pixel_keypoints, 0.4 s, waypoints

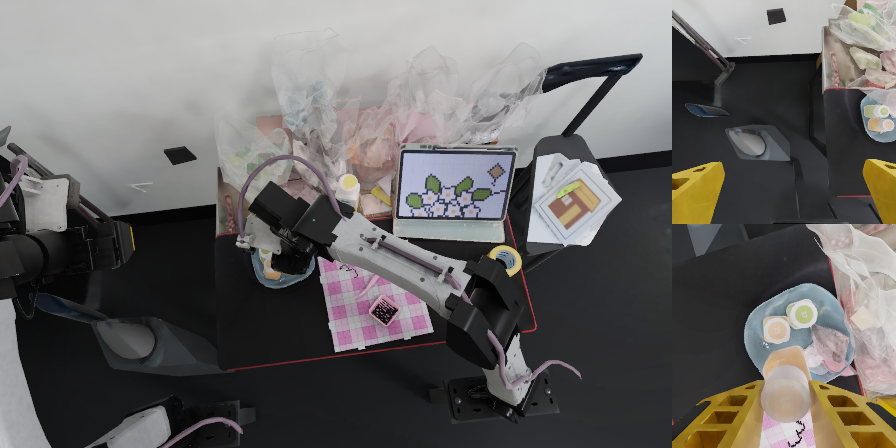R -100 58 795, -35 26 90, 16 -93 33, 28. L -375 28 611, -5 -9 99, 99 -11 4, 94. Camera 882, -1 -39 -92

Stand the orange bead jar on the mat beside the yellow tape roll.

R466524508448558509452532505 L198548500
